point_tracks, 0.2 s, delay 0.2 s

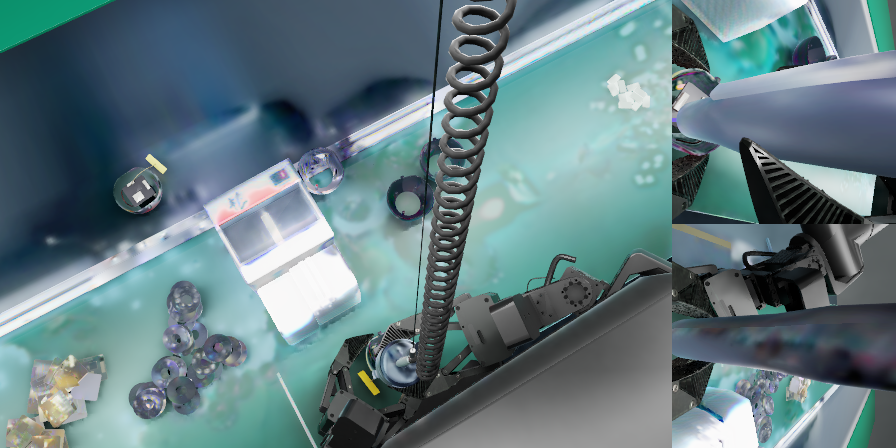R 66 185 795, -83 44 34, -38 -90 21, 37. L 86 181 909, 46 -60 65, 85 51 -13, 71. Camera 948, 0 -23 -97
0: (473.1, 333.6, 0.755)
1: (396.9, 390.3, 0.789)
2: (378.9, 347.8, 0.801)
10: (358.9, 413.3, 0.831)
11: (421.7, 364.4, 0.903)
12: (368.0, 331.0, 0.915)

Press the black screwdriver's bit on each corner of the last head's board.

0: (477.8, 331.3, 0.739)
1: (394.2, 374.6, 0.778)
2: (387.8, 359.5, 0.783)
10: (358.8, 413.9, 0.831)
11: (414.1, 360.9, 0.906)
12: (374.4, 336.2, 0.915)
